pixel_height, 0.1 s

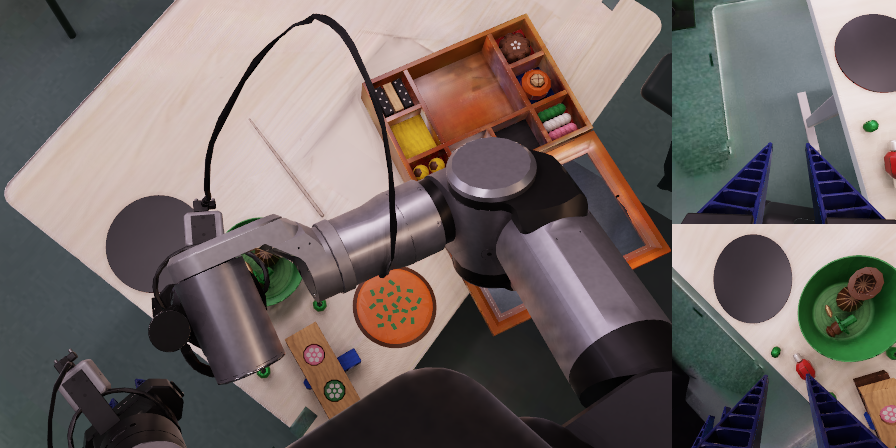R -155 1001 171, -22 95 22, 97 19 13, 39. L -258 1040 72, -37 80 47, 76 -3 65, 35. Camera 1105, 0 96 27, 100 0 0

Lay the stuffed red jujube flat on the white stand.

R220327079513469493499 L115409056498501499499
